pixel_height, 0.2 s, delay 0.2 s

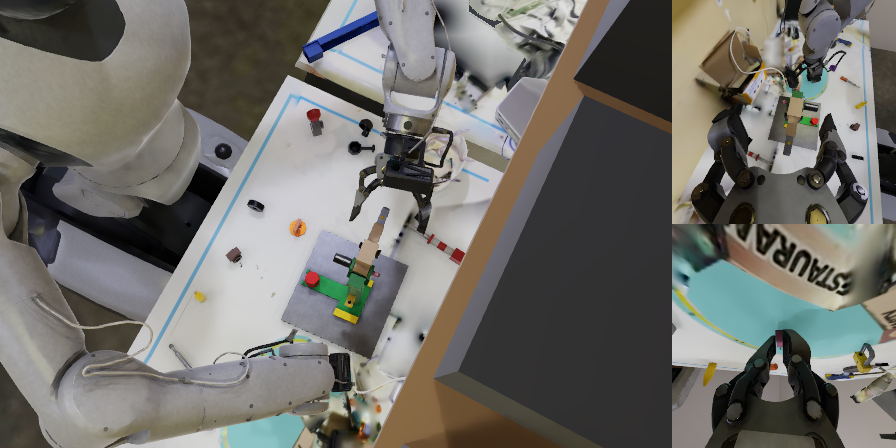R -113 1184 39, -26 97 -1, 7 1 -100, 8. L 80 925 277, -17 45 -87, -98 0 20, 99. Camera 1199, 0 96 29, 100 0 0

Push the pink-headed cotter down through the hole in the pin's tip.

R286397052507494491492 L386226273500500500501
